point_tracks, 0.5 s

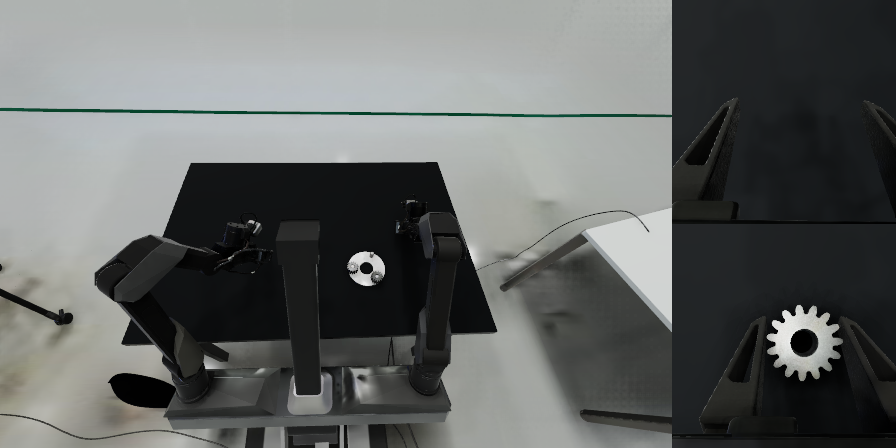R 275 8 1103, 0 -8 100, 100 4 1, 42. L -258 85 941, 24 -7 97, 92 34 -20, 72. Camera 930, 2 -56 -82
0: (412.7, 229.0, 0.983)
1: (396.6, 225.6, 1.103)
2: (412.0, 226.3, 1.103)
10: (240.8, 254.9, 0.825)
11: (272.4, 253.5, 0.932)
12: (249.3, 244.0, 0.950)

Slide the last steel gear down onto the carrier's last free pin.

0: (409.7, 228.8, 0.916)
1: (392.8, 224.9, 1.033)
2: (405.6, 224.4, 1.036)
